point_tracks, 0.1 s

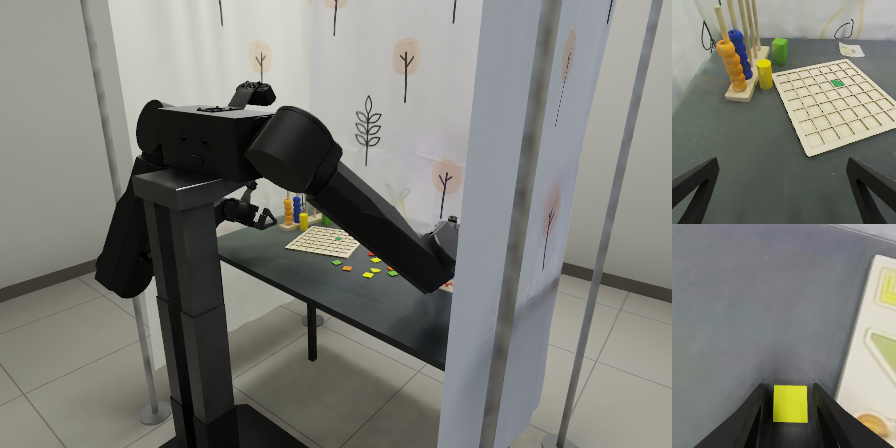R 336 116 1363, 20 54 82, 94 13 -31, 37. L -232 -18 1438, 57 19 80, 77 22 -60, 99. Camera 589, 0 -94 -34
0: (448.0, 242.5, 1.264)
1: (438.2, 261.1, 1.371)
2: (457.4, 264.0, 1.354)
10: (234.5, 210.4, 1.343)
11: (275.8, 222.5, 1.402)
12: (250.8, 214.6, 1.474)

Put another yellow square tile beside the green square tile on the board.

0: (448.2, 242.5, 1.264)
1: (442.0, 261.8, 1.368)
2: (454.4, 263.6, 1.356)
10: (234.6, 210.4, 1.343)
11: (275.9, 222.5, 1.402)
12: (250.9, 214.6, 1.474)
